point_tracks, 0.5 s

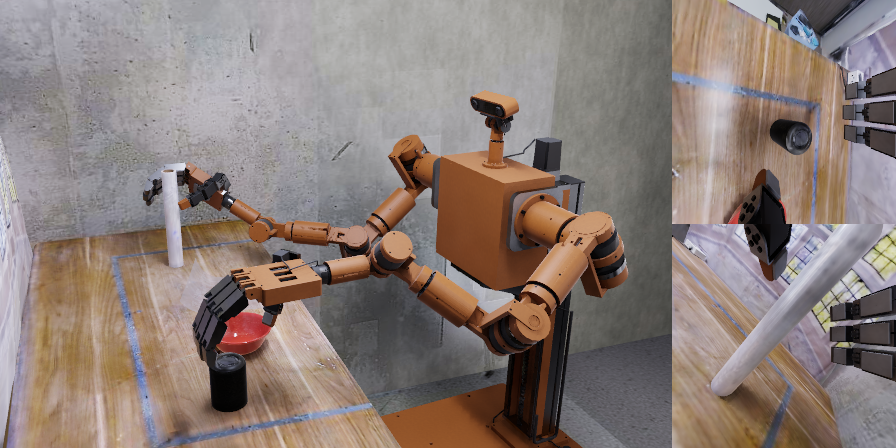R -497 -64 2194, -37 69 -62, 78 -13 -61, 93, tips -131 -39 142, -198 -143 125, -177 -176 121, -149 -200 109. L -166 224 1515, 3 87 50, -34 48 -81, 121, tips -132 38 143, -217 178 106, -191 209 105, -162 233 93. Base. Camera 899, 0 -94 -34
0: (193.5, 177.9, 2.269)
1: (162.4, 206.0, 2.229)
2: (186.1, 200.4, 2.159)
3: (-0.131, -0.039, 0.142)
4: (-0.198, -0.143, 0.125)
5: (-0.177, -0.176, 0.121)
6: (-0.149, -0.200, 0.109)
10: (252.4, 283.0, 1.455)
11: (242.9, 350.4, 1.458)
12: (271.3, 310.6, 1.572)
13: (-0.132, 0.038, 0.143)
14: (-0.217, 0.178, 0.106)
15: (-0.191, 0.209, 0.105)
16: (-0.162, 0.233, 0.093)
base: (0.000, 0.000, 0.000)

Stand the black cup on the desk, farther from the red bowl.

0: (198.0, 171.8, 2.277)
1: (166.5, 199.9, 2.239)
2: (191.7, 193.7, 2.165)
3: (-0.130, -0.036, 0.144)
4: (-0.207, -0.149, 0.120)
5: (-0.185, -0.182, 0.117)
6: (-0.157, -0.207, 0.105)
10: (252.4, 283.0, 1.455)
11: (242.8, 350.4, 1.458)
12: (271.3, 310.5, 1.572)
15: (-0.190, 0.208, 0.106)
16: (-0.161, 0.233, 0.093)
